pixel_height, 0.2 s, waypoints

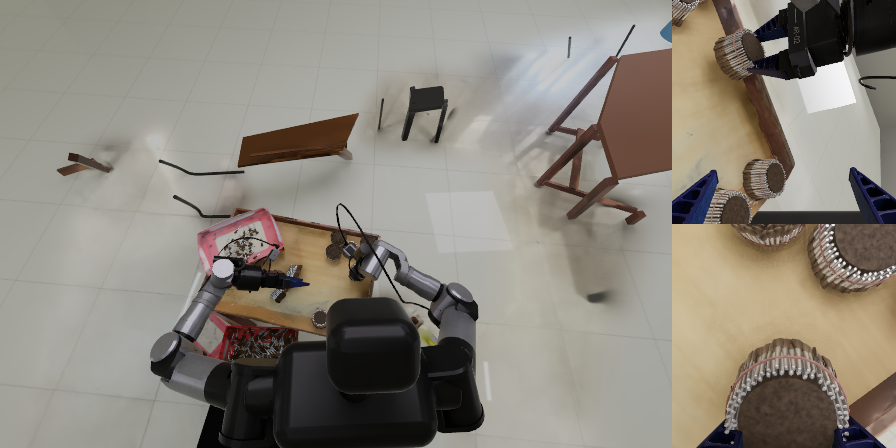R 104 1168 373, -18 96 20, 75 0 66, 48. L -109 1041 296, 93 36 8, 36 -84 -41, 87. Camera 1240, 1 89 45, 100 -1 0

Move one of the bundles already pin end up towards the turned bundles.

R357280065499498500490 L302280200493493483501
